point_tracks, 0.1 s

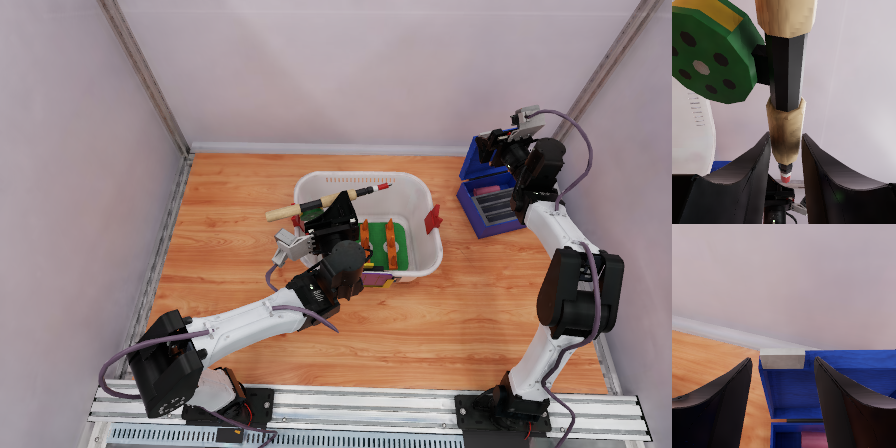R 381 -214 962, -25 -80 54, 97 -22 12, 50. L 11 -46 792, -23 -82 52, -3 -53 -85, 23. Camera 970, -1 -51 -86
0: (513.8, 173.2, 0.897)
1: (476.7, 140.6, 0.958)
2: (502.5, 135.2, 0.967)
10: (356.7, 252.0, 0.729)
11: (341.4, 195.1, 0.773)
12: (341.7, 207.4, 0.810)

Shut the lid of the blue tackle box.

0: (512.3, 168.6, 0.900)
1: (475.0, 137.1, 0.963)
2: (500.7, 131.5, 0.971)
10: (356.7, 252.0, 0.729)
11: (341.5, 198.5, 0.783)
12: (341.6, 204.1, 0.800)
